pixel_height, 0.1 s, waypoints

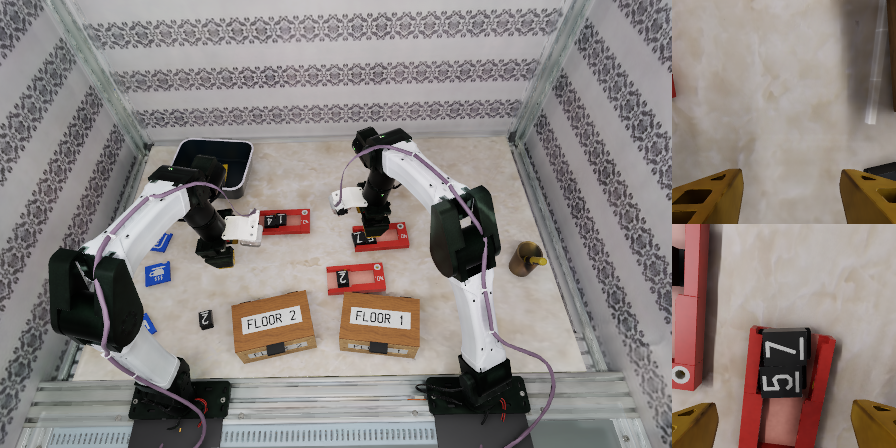R 47 801 547, -21 98 -7, -24 1 97, 63. L -254 769 451, 19 98 1, 1 0 -100, 46. Camera 893, -2 83 56, 100 3 0

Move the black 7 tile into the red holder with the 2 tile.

R363223076503501499499 L214253135499501500501
